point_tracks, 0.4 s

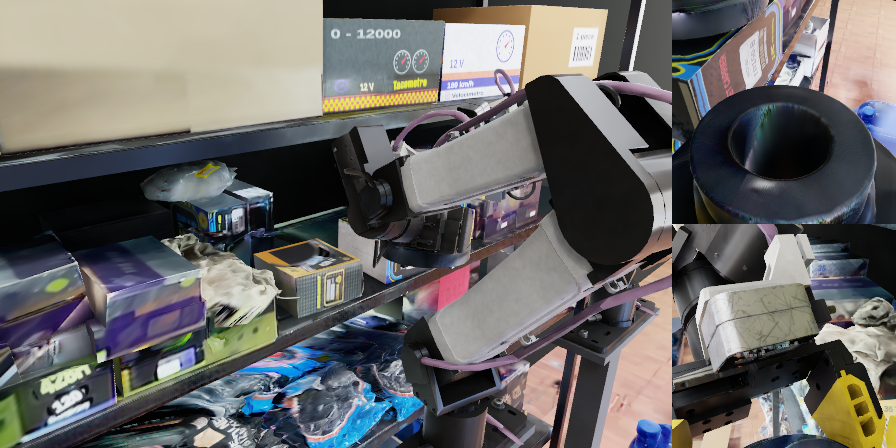R 153 -67 739, -87 24 -44, -50 -34 80, 74. L 130 1 757, 49 6 87, 86 14 -49, 92. Camera 420, 0 -94 -34
0: (505.3, 160.9, 0.792)
1: (467.4, 185.7, 0.702)
2: (423.0, 168.0, 0.777)
10: (393.0, 218.5, 0.652)
11: (463.0, 230.0, 0.730)
12: (390.3, 219.1, 0.784)

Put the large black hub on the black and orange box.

0: (543.7, 169.2, 0.808)
1: (497.7, 199.9, 0.735)
2: (460.7, 187.7, 0.821)
10: (390.4, 213.2, 0.643)
11: (456.0, 219.3, 0.725)
12: (393.2, 210.0, 0.770)
